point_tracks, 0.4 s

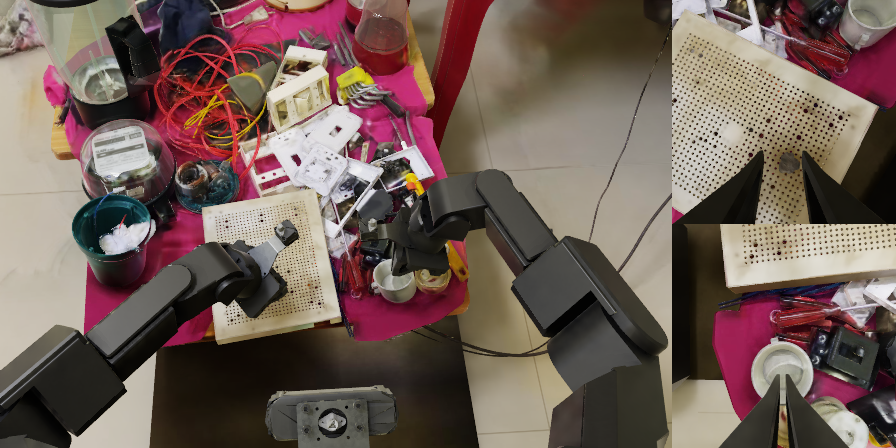R 97 70 1205, -37 55 75, -9 -82 56, 5. L -95 93 1198, 40 17 90, 62 67 -40, 34. Camera 1094, 0 -57 -83
0: (434.5, 226.3, 1.115)
1: (399.7, 276.2, 1.198)
2: (397.5, 262.4, 1.212)
10: (233.8, 275.8, 1.090)
11: (284.6, 297.1, 1.187)
12: (263.7, 272.2, 1.209)

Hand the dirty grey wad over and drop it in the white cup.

0: (434.6, 226.3, 1.115)
1: (399.8, 276.5, 1.197)
2: (397.5, 262.1, 1.212)
10: (234.6, 280.5, 1.098)
11: (284.6, 303.2, 1.194)
12: (263.0, 277.6, 1.217)
